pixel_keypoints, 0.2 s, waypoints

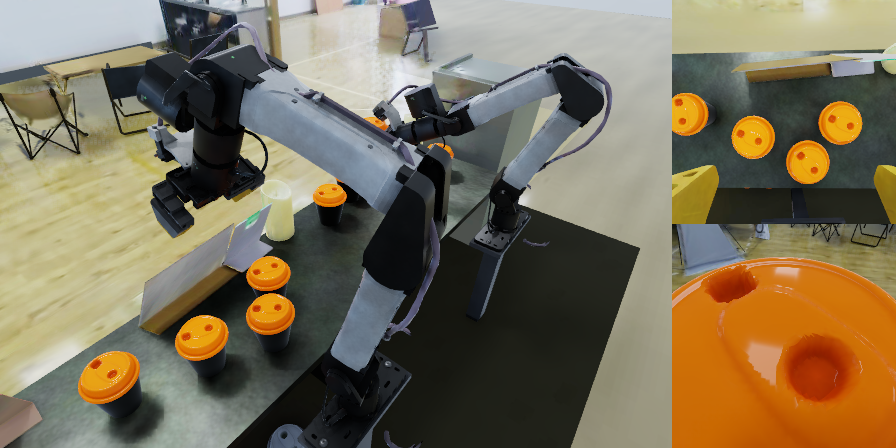R 101 -216 1095, -77 12 63, 48 -54 69, 71. L -193 -22 609, -33 52 79, 64 -49 59, 94. Camera 663, 0 -79 -61

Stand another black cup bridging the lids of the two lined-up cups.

R572364517527389516539371511 L381402500
